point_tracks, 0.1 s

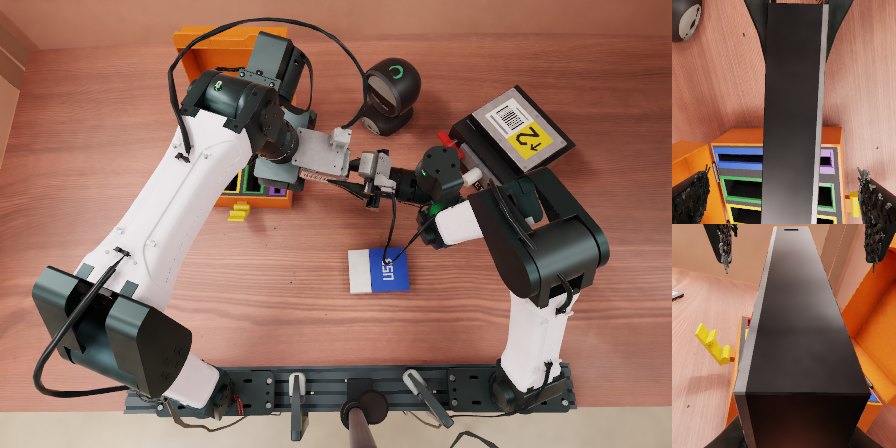R -1 -89 722, -98 -18 10, 19 -98 5, 26. L -58 -107 656, 21 7 97, -19 98 -3, 73. Camera 787, -2 -31 -95
0: (402.8, 185.7, 0.709)
1: (333.2, 186.7, 0.721)
2: (338.1, 161.5, 0.723)
10: (273.1, 137.3, 0.539)
11: (294.5, 186.2, 0.655)
12: (305.7, 130.1, 0.658)

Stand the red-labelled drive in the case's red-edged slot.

0: (402.8, 185.8, 0.709)
1: (334.7, 179.5, 0.721)
2: (336.8, 168.5, 0.722)
10: (275.4, 139.6, 0.558)
11: (294.6, 188.8, 0.672)
12: (306.1, 135.6, 0.678)
